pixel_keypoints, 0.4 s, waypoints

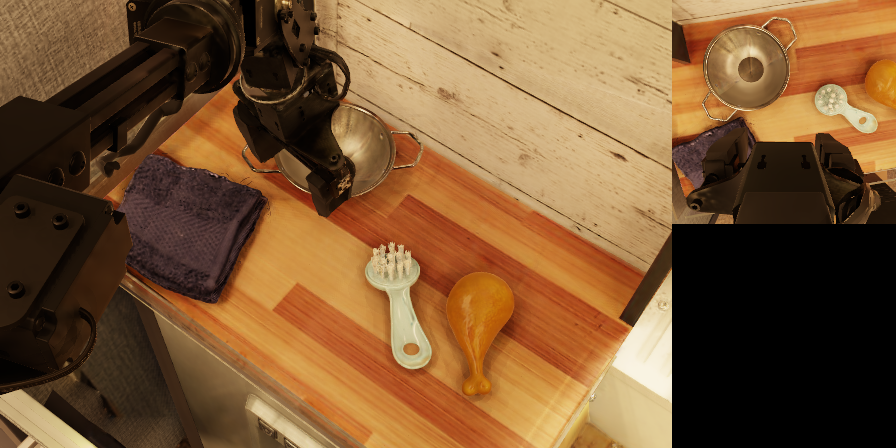R -25 -36 629, 13 49 86, 68 58 -44, 56. Camera 611, 0 -54 -84

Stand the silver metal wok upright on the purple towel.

R489271521469387511516452541
